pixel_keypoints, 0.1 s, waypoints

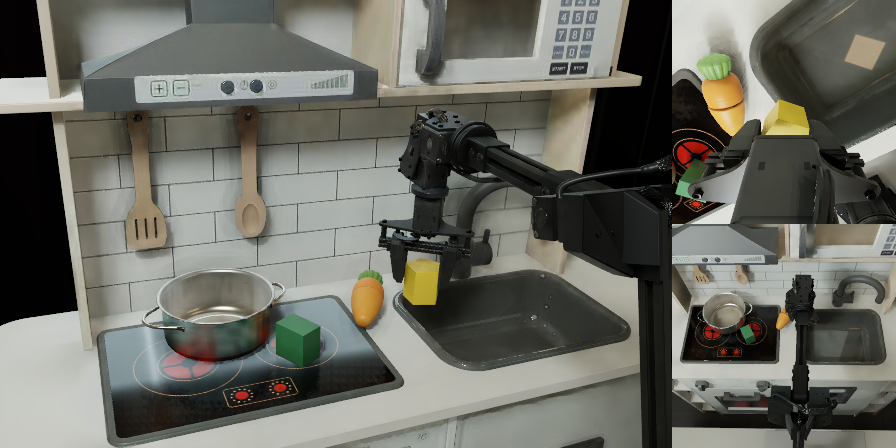R 94 52 737, -4 93 37, 97 12 -20, 37. Camera 455, 3 -92 -38

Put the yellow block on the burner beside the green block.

R520409454508567461521577458
